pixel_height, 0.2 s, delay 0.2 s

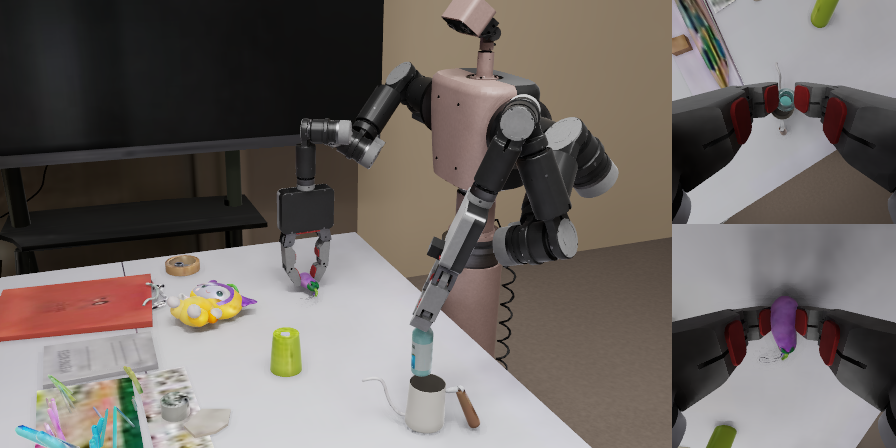R -83 866 1930, -1 100 3, 93 0 37, 33. L 157 676 1316, -35 93 10, 25 -1 97, 21. Camera 895, 0 34 94, 100 0 0

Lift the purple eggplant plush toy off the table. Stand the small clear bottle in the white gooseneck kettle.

R305282025501501501499 L424333197500499500499
